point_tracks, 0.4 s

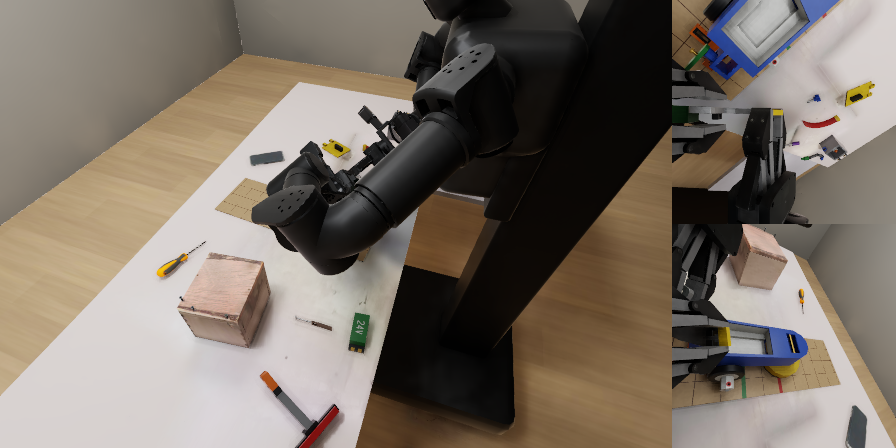R 44 -149 1041, -75 57 34, 25 -24 94, 22. L 52 -97 999, 44 1 90, 74 -57 -35, 28. Camera 851, 0 -68 -73
0: (382.0, 149.1, 1.000)
1: (349.2, 175.5, 1.021)
2: (352.1, 174.0, 1.061)
10: (335.9, 186.0, 0.891)
11: (360.3, 185.6, 0.990)
12: (347.7, 195.6, 1.007)

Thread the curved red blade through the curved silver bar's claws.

0: (381.9, 149.2, 1.000)
1: (349.9, 175.1, 1.032)
2: (351.3, 174.4, 1.051)
10: (335.2, 186.0, 0.890)
11: (355.9, 188.6, 0.994)
12: (350.6, 192.6, 1.001)
